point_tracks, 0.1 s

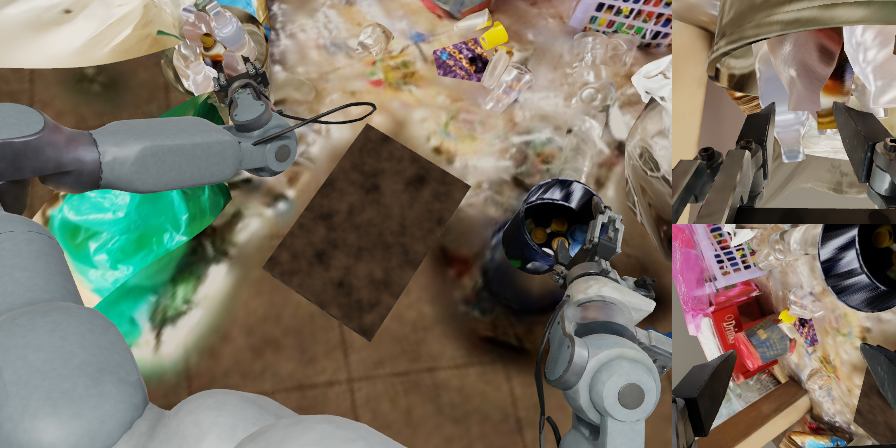R 347 -4 866, 21 -57 80, -34 72 60, 84. L -187 -291 1095, -28 -60 75, -92 38 -4, 38. Camera 1189, 0 -29 -96
0: (589.2, 274.7, 0.770)
1: (600.5, 194.1, 0.835)
2: (558.3, 246.7, 0.897)
10: (243.3, 91.7, 1.005)
11: (217.7, 68.9, 1.094)
12: (247.5, 57.1, 1.096)

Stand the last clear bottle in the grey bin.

0: (589.1, 274.8, 0.770)
1: (600.7, 194.0, 0.834)
2: (558.1, 246.8, 0.897)
10: (248.1, 100.6, 0.972)
11: (223.2, 75.7, 1.062)
12: (254.2, 64.3, 1.064)
